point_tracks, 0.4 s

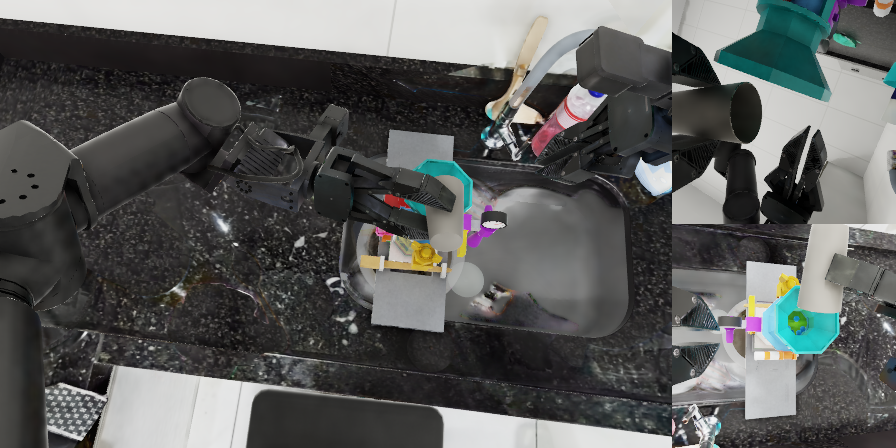R 269 -72 628, -34 25 91, 11 -95 31, 10. L 131 -11 621, 94 30 -19, 4 -62 -78, 46. Camera 884, 0 -31 -95
0: (634.7, 125.2, 0.520)
1: (550.8, 177.3, 0.624)
2: (550.3, 155.6, 0.633)
10: (350.7, 188.1, 0.643)
11: (447.6, 197.8, 0.595)
12: (436.7, 231.7, 0.646)

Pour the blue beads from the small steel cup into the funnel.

0: (634.6, 125.3, 0.520)
1: (550.6, 177.4, 0.624)
2: (550.2, 155.8, 0.633)
10: (317.6, 183.1, 0.619)
11: (415.6, 201.7, 0.593)
12: (406.8, 218.6, 0.637)
